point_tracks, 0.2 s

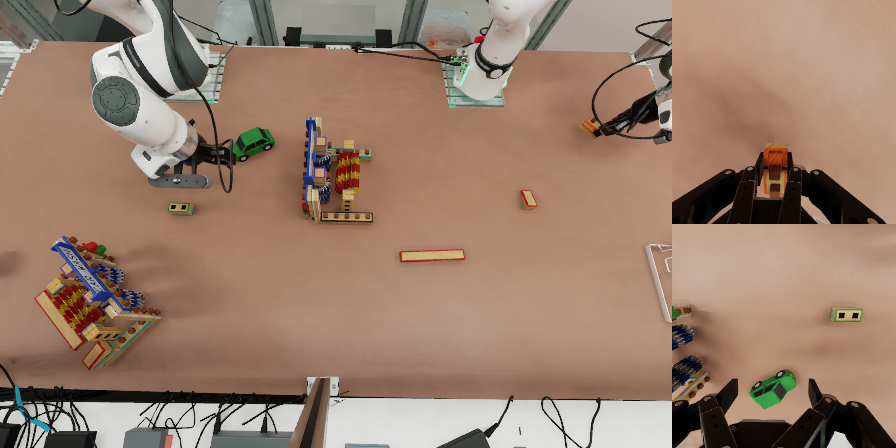R -316 -153 814, 2 9 100, -100 -3 3, 87. L 843 -299 1000, -15 14 98, -79 58 -20, 32. Camera 935, 0 -32 -95
0: (191.4, 149.5, 0.694)
1: (234.3, 165.3, 0.812)
2: (193.1, 164.1, 0.815)
10: (643.6, 111.4, 0.883)
11: (596.7, 134.0, 0.995)
12: (606.8, 125.5, 1.005)

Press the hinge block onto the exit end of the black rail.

0: (180.4, 153.9, 0.714)
1: (223.1, 171.4, 0.832)
2: (182.4, 170.3, 0.833)
10: (647.4, 113.7, 0.855)
11: (601.6, 133.1, 0.971)
12: (605.8, 129.8, 0.974)
